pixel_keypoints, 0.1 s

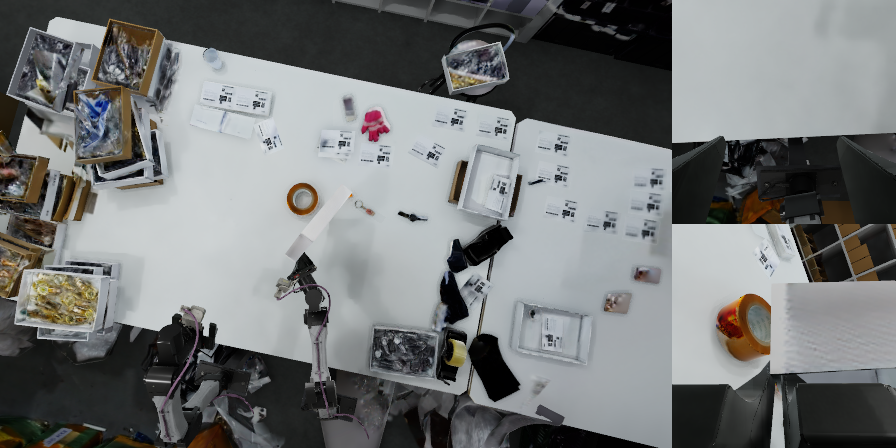R -134 108 1297, -51 -84 17, 42 -42 -81, 4. L -449 346 1180, 14 -42 90, 97 25 -3, 87. Camera 1503, 0 -5 -100

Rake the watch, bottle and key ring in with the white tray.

R485574483468531459470529466 L350692500
